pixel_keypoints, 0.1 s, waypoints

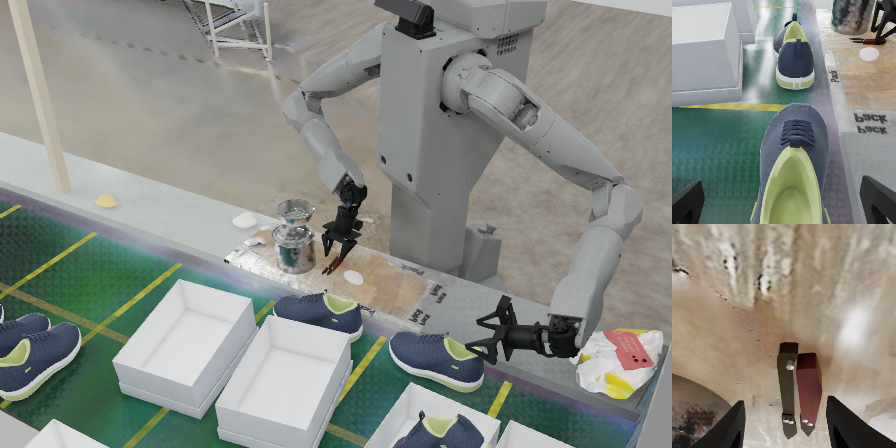R -5 97 2202, -26 89 37, 84 40 -36, 46. L 336 266 1754, -85 3 53, 45 -51 74, 89. Camera 1351, 0 -83 -56

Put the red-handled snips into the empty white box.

R509498501490545501507556502 L687668500645643502631688498
